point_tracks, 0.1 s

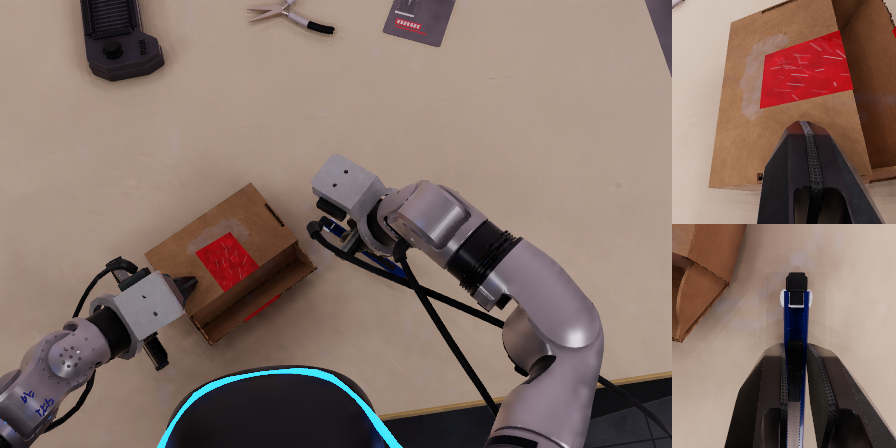R 19 15 843, -38 16 91, 57 -73 37, 13. L -164 67 789, 57 -38 73, 53 85 3, 0. Camera 815, 0 -40 -92
0: (398.5, 220.6, 0.734)
1: (343.9, 247.3, 0.837)
2: (359.5, 226.9, 0.849)
10: (101.1, 337.8, 0.701)
11: (193.1, 291.8, 0.789)
12: (183.4, 276.6, 0.789)

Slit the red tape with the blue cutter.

0: (402.0, 216.2, 0.742)
1: (355.2, 240.8, 0.849)
2: (364.4, 228.3, 0.856)
10: (100.4, 337.9, 0.702)
11: (192.2, 294.6, 0.792)
12: (182.7, 279.4, 0.792)
